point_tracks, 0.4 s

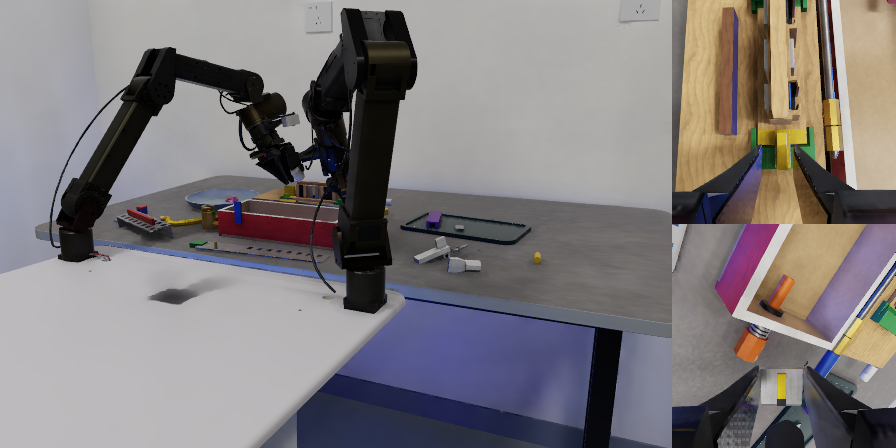R 19 -59 1216, 19 71 68, -15 -66 74, 27. L -118 -108 1445, 48 88 2, -44 26 -86, 20. Camera 371, -1 -97 -26
0: (334.3, 147.6, 1.135)
1: (347.5, 202.4, 1.199)
2: (343.8, 187.7, 1.234)
10: (262.9, 134.8, 1.442)
11: (282.6, 180.6, 1.428)
12: (291.0, 177.4, 1.462)

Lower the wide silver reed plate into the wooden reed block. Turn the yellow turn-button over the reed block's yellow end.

0: (328.1, 149.9, 1.146)
1: (341.9, 191.2, 1.237)
2: (342.7, 183.4, 1.248)
10: (260.0, 130.7, 1.438)
11: (281.3, 175.3, 1.419)
12: (289.5, 172.6, 1.455)
